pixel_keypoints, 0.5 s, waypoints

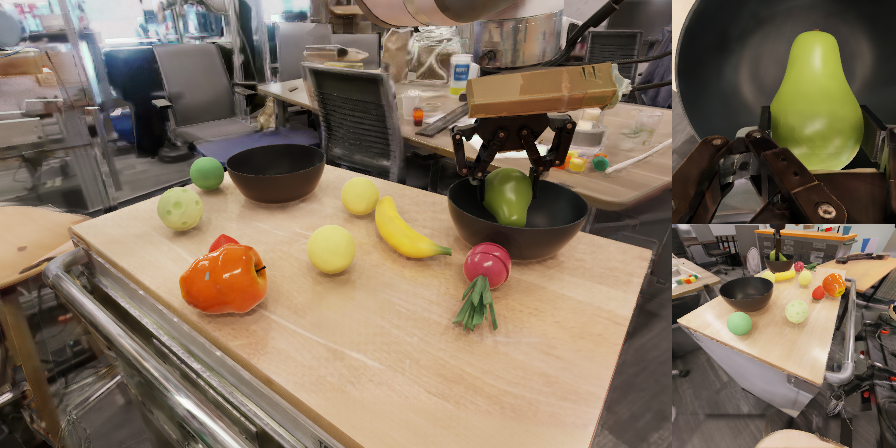R 229 -43 546, 17 84 51, -97 6 22, 61. Camera 292, -3 -88 -47

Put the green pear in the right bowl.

R672349541684469549653473533
